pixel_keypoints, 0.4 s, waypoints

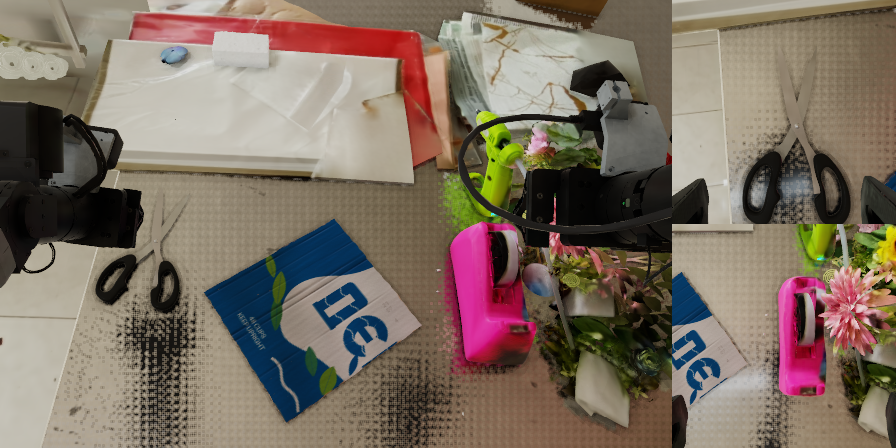R 234 -7 503, -9 6 99, 99 5 9, 98. L -290 -15 635, -3 -4 100, 99 13 3, 74. Camera 714, 9 -53 -84

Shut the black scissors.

L251493584325496568260483569
